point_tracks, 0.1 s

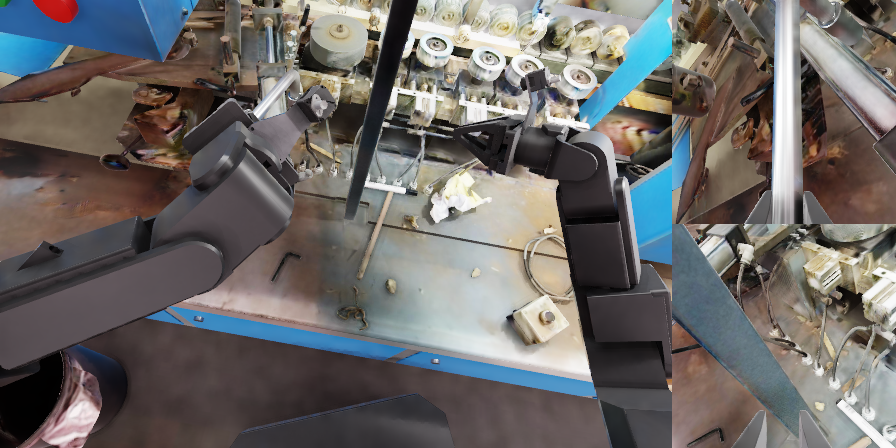R 203 -146 578, -77 -33 55, 64 -42 65, 15. L -110 -107 430, -21 -51 83, 56 64 53, 13. Camera 766, 9 -44 -89
0: (543.6, 149.4, 0.512)
1: (458.1, 135.8, 0.567)
2: (467.0, 130.4, 0.589)
10: (243.8, 173.7, 0.330)
11: (253.6, 144.8, 0.439)
12: (234.3, 123.2, 0.421)

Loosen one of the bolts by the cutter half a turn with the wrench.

0: (547.2, 166.9, 0.502)
1: (459.3, 152.7, 0.559)
2: (470.8, 143.1, 0.581)
10: (230.0, 207.1, 0.318)
11: (247.2, 163.4, 0.424)
12: (235.3, 150.4, 0.414)
